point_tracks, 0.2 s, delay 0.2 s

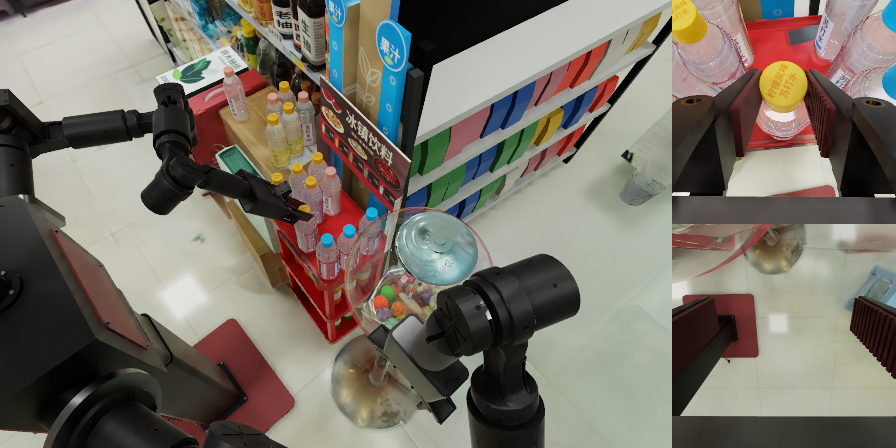R 109 257 643, 0 49 87, 64 67 -38, 86. L -83 -32 982, 49 17 85, 50 75 -44, 30. Camera 1038, -1 -51 -86
0: (414.1, 367.0, 0.539)
1: (379.9, 353.8, 0.663)
2: (424.6, 406.2, 0.623)
10: (273.3, 200.9, 0.880)
11: (307.9, 218.7, 0.971)
12: (298.7, 204.3, 0.993)

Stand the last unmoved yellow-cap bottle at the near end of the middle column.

10: (267.9, 194.8, 0.891)
11: (302.1, 211.7, 0.984)
12: (294.5, 199.8, 1.003)
